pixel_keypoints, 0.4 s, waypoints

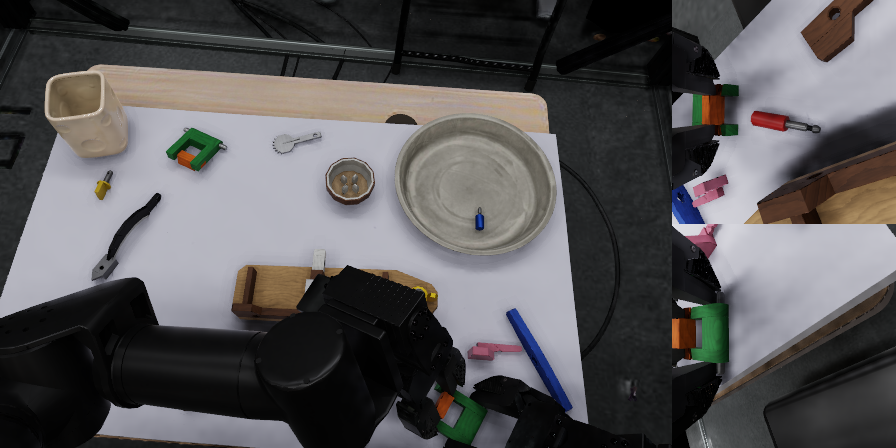R 161 249 685, -42 11 90, -54 76 -35, 55. L 131 223 673, 38 60 70, 54 -76 36, 30. Camera 759, 0 -41 -91

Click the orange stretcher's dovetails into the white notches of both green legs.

R696829500631776489620810511 L577705504607756496599776512
